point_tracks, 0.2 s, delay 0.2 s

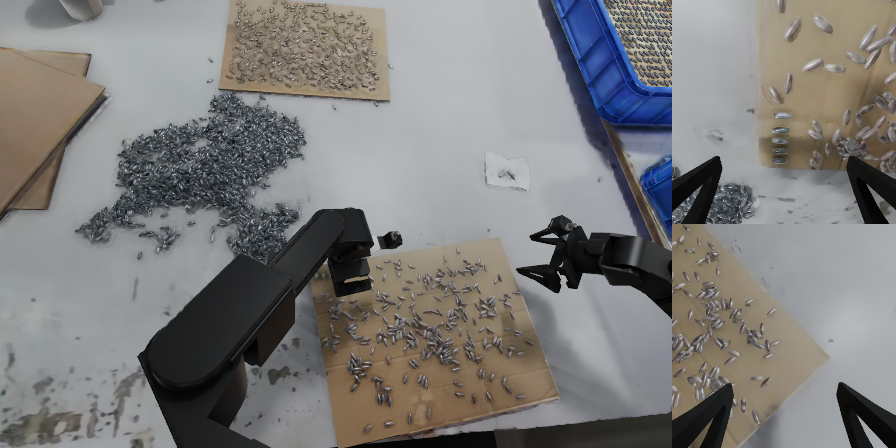R 388 61 789, -60 0 80, 51 -77 38, 80. L 9 84 790, -10 41 91, 26 89 -38, 98. Camera 820, 10 -40 -91
0: (597.6, 258.2, 0.693)
1: (521.7, 274.8, 0.770)
2: (537.5, 234.9, 0.808)
10: (348.0, 244.2, 0.681)
11: (348.4, 294.3, 0.768)
12: (332.9, 239.5, 0.812)

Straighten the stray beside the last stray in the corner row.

0: (597.7, 258.3, 0.693)
1: (521.8, 274.8, 0.770)
2: (537.6, 234.8, 0.808)
10: (347.2, 243.5, 0.680)
11: (348.0, 294.1, 0.766)
12: (332.1, 238.3, 0.811)
